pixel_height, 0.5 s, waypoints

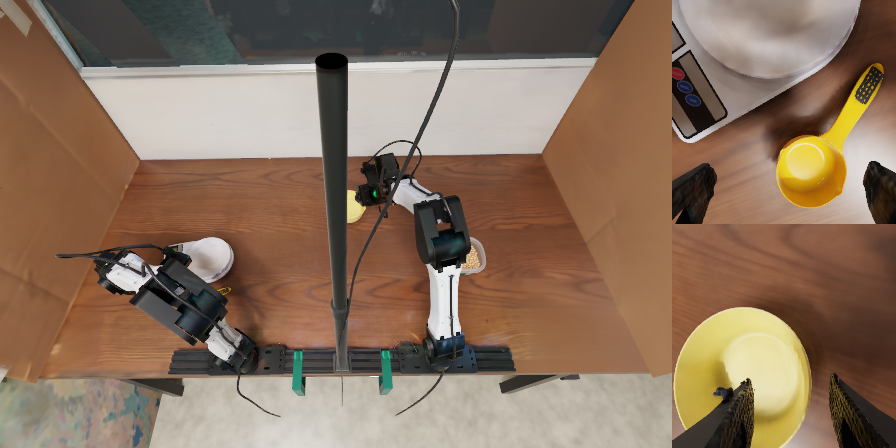R 82 886 701, -38 80 46, 91 25 33, 44. L -449 869 365, 10 95 30, 93 2 -37, 91. Camera 959, -1 83 56, 100 1 0

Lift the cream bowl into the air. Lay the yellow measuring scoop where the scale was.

R364197073500500500499 L178308066504500494501
